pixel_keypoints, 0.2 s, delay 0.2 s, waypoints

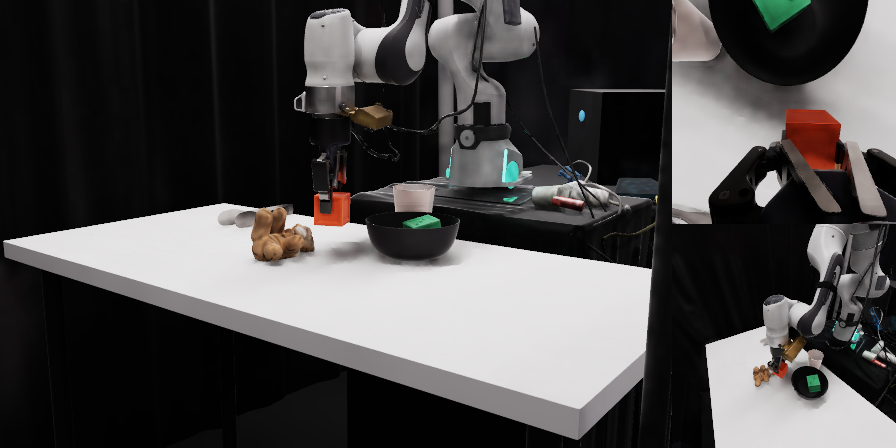R -10 -34 1380, 0 98 20, -27 20 -94, 48. Camera 325, -1 -98 -19

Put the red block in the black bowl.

R528342484527440471528443497
